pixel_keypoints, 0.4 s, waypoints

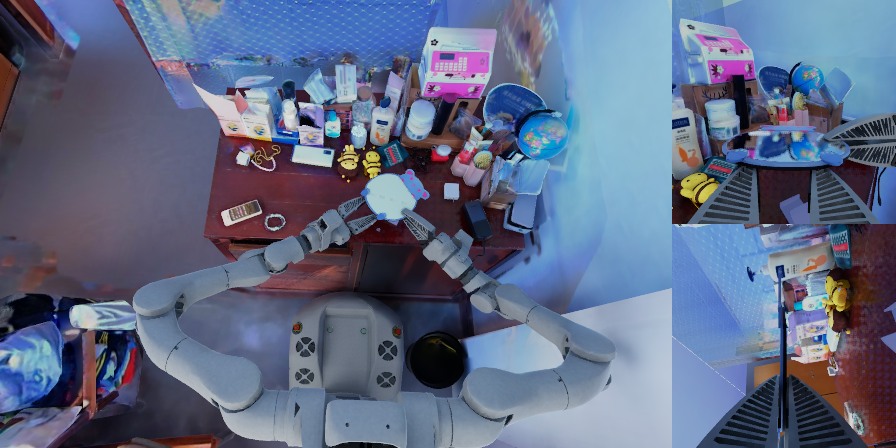R 212 -31 1250, -68 -70 20, -19 44 88, 6. L 111 -52 1251, 81 -44 38, 55 80 -26, 53. Camera 1323, 0 -34 -94

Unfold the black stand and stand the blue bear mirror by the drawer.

R598527500570483503568487497 L505501500545492499530460501
